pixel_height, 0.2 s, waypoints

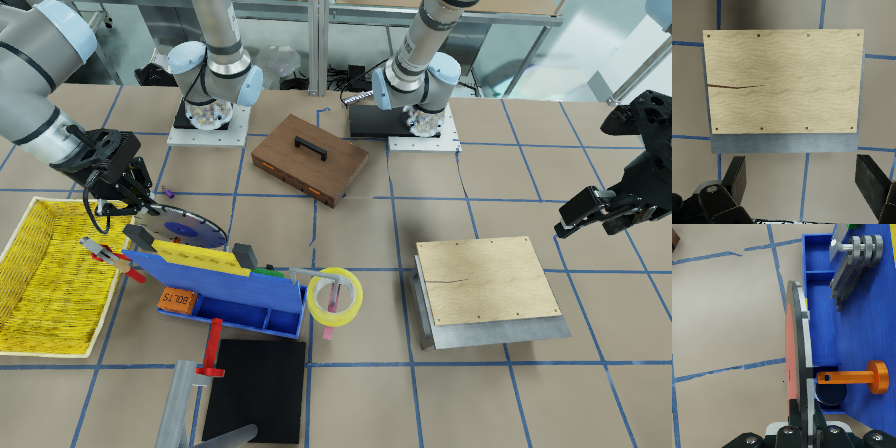R -330 544 326, 34 94 -5, -17 0 -99, 10. L 398 401 224, 0 100 0, 100 0 9, 76. Camera 813, 5 87 49, 100 -5 0

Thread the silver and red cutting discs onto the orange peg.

R153212267499500501490 L584230412500500500501
